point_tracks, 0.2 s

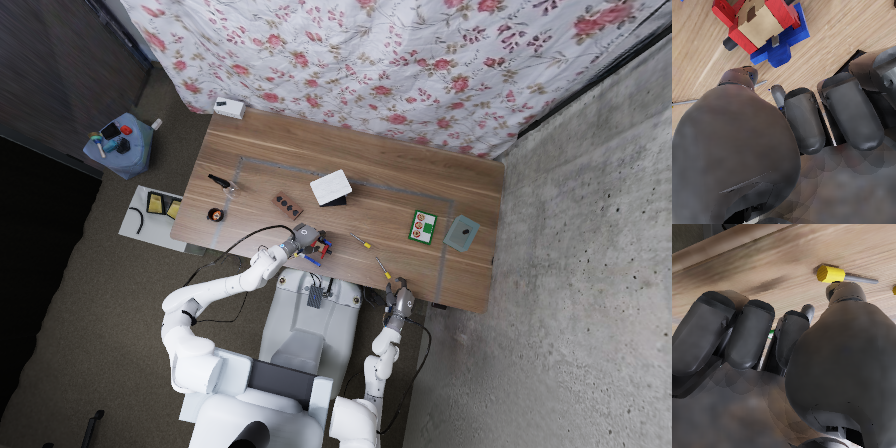R 245 251 1232, -23 -38 90, -89 46 -3, 22, tips -26 -153 233, -24 -183 232, 0 -139 141, 17 -145 132, 34 -150 121. L -67 79 1177, 21 29 93, 34 -92 21, 23, tips -40 152 233, -39 183 232, -8 139 139, 10 147 132, 30 150 125. Camera 1305, 0 -20 -98
0: (405.5, 299.6, 1.124)
1: (397.3, 280.1, 1.232)
2: (388.6, 284.6, 1.231)
3: (-0.026, -0.153, 0.233)
4: (-0.024, -0.183, 0.232)
5: (0.000, -0.139, 0.141)
6: (0.017, -0.145, 0.132)
7: (0.034, -0.150, 0.121)
10: (311.2, 235.9, 1.065)
11: (321.6, 238.4, 1.181)
12: (318.0, 248.0, 1.173)
13: (-0.040, 0.152, 0.233)
14: (-0.039, 0.183, 0.232)
15: (-0.008, 0.139, 0.139)
16: (0.010, 0.147, 0.132)
17: (0.030, 0.150, 0.125)

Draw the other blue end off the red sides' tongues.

0: (405.5, 299.5, 1.124)
1: (397.6, 279.9, 1.232)
2: (388.4, 284.8, 1.231)
3: (-0.026, -0.154, 0.233)
4: (-0.023, -0.182, 0.232)
10: (312.1, 230.9, 1.070)
11: (323.5, 234.0, 1.185)
12: (319.6, 244.2, 1.175)
